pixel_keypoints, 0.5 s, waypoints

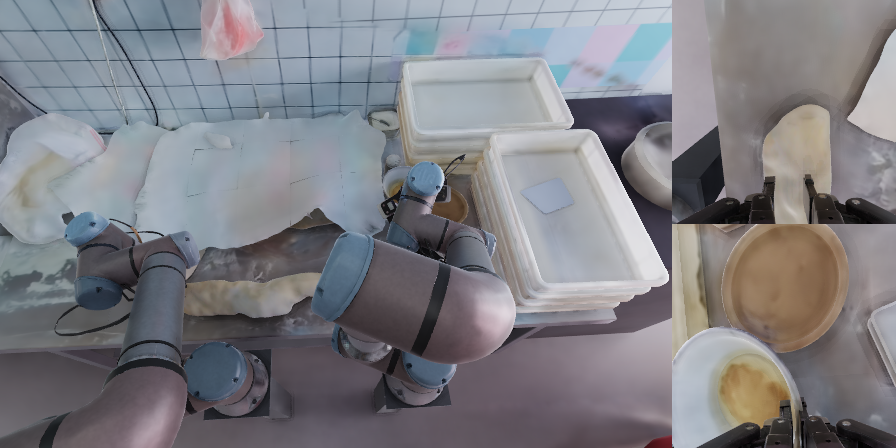R 207 -58 1109, 4 13 99, -5 99 -13, 7. L -410 175 984, 29 54 79, -2 -82 57, 25. Camera 1041, -1 -50 -86

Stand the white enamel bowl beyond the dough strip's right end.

R577458496570465496570473498 L314569500347590498343609503
